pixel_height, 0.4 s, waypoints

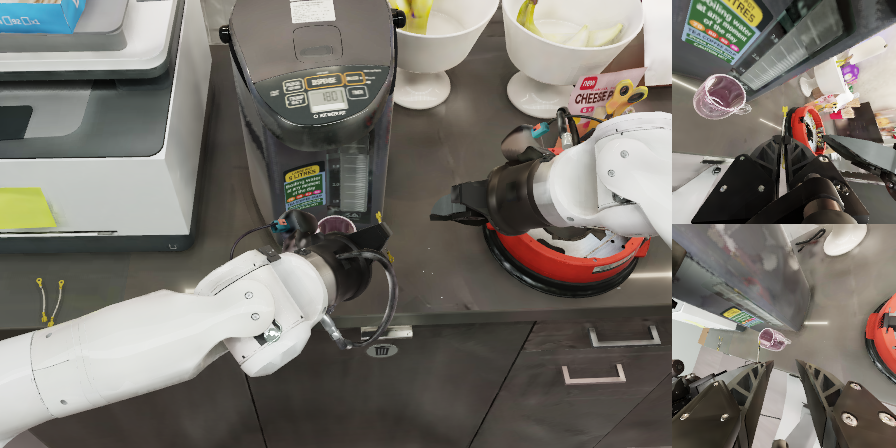R 135 685 488, -56 75 36, 83 50 23, 25. L 54 712 460, 53 53 66, 62 -78 12, 2. Camera 869, 0 82 57, 100 0 0

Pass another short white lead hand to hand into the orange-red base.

R430223171496504505501 L406247158500500495498
